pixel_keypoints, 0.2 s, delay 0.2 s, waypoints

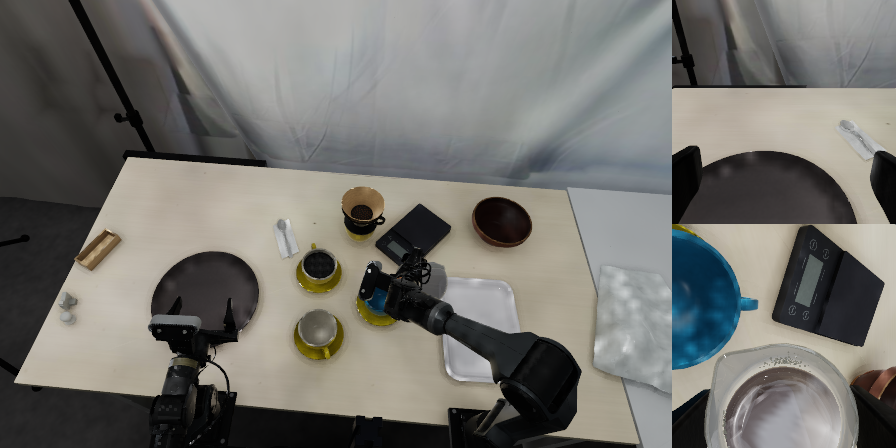R 171 130 964, 23 -1 97, 30 -95 -8, 75. L -283 173 876, -2 -74 67, 100 4 7, 100. Camera 1023, 2 -56 -83

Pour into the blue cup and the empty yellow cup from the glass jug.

R593598463566605465594571477 L357700500
